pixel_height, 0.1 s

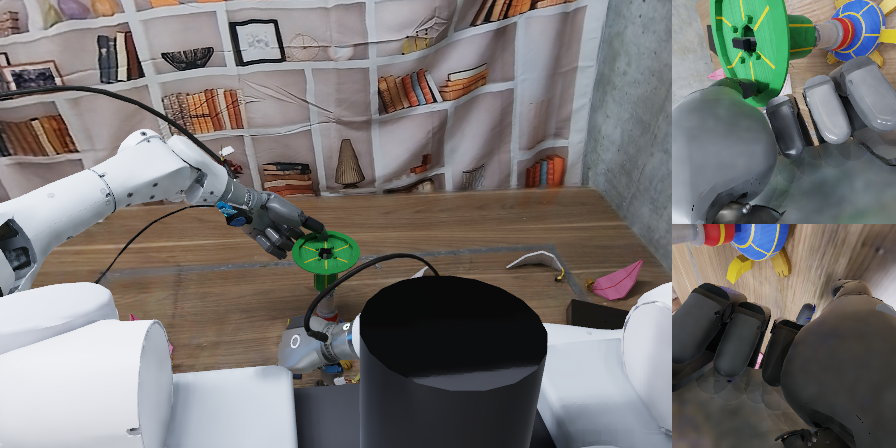R -47 770 595, 12 93 34, 89 5 -45, 25, tips -32 -155 226, -28 -186 227, -7 -148 128, 12 -151 122, 32 -151 116. L -13 588 761, 85 36 -39, -6 79 61, 4, tips -34 161 224, -37 173 226, -12 147 136, 10 150 133, 29 151 125. Camera 813, 0 59 81, 100 0 0

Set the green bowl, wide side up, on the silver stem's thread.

R309381043500500500501t500500500i500501500 L331237225500508500496t500500500i500500500r500500500
